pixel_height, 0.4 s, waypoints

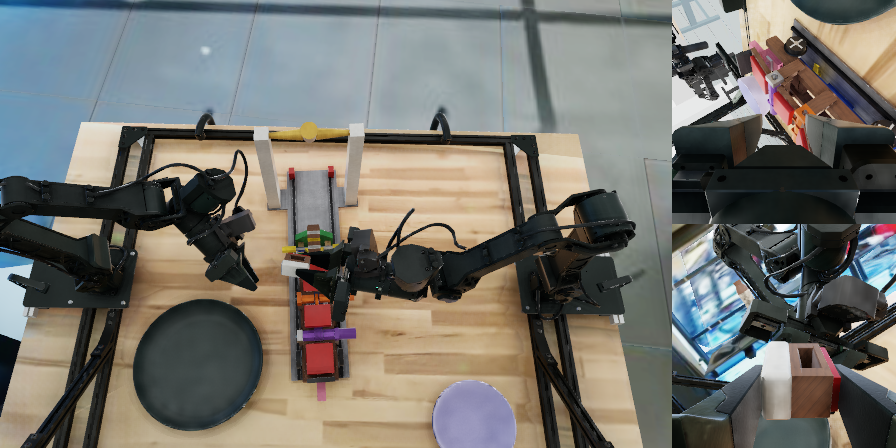R -36 804 276, -98 1 17, 15 52 84, 37. L -137 887 273, 66 49 -57, -8 80 59, 38. Camera 1037, 2 92 40, 100 -2 0

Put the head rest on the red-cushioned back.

R309243233487495501463 L257271136529500499500
